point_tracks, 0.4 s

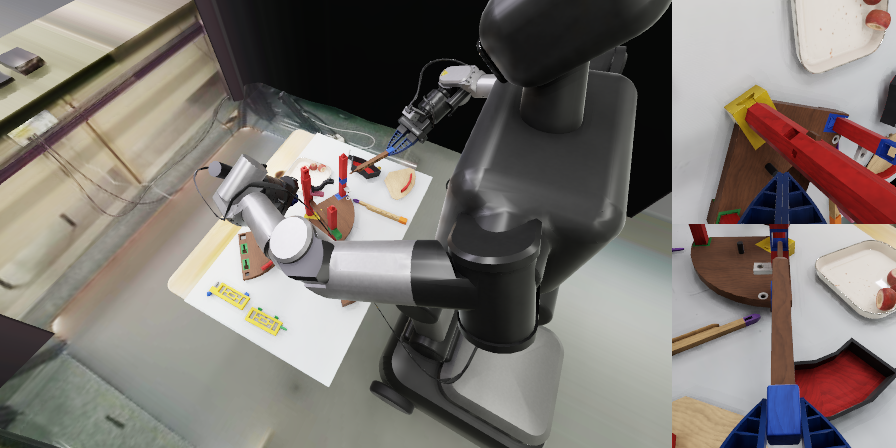R 193 -255 1077, -70 69 19, -57 -70 42, 18. L -120 -71 932, 32 3 95, 44 -89 -12, 0. Camera 910, 0 -51 -86
0: (417.5, 125.0, 1.054)
1: (395.1, 154.1, 1.069)
2: (388.1, 147.5, 1.085)
10: (276.0, 195.6, 0.819)
11: (297.6, 197.3, 0.931)
12: (294.8, 203.3, 0.934)

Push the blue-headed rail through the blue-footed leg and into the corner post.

0: (415.7, 126.9, 1.056)
1: (391.9, 154.4, 1.074)
2: (388.1, 150.9, 1.083)
10: (280.0, 193.6, 0.828)
11: (301.1, 195.4, 0.940)
12: (298.3, 201.3, 0.943)
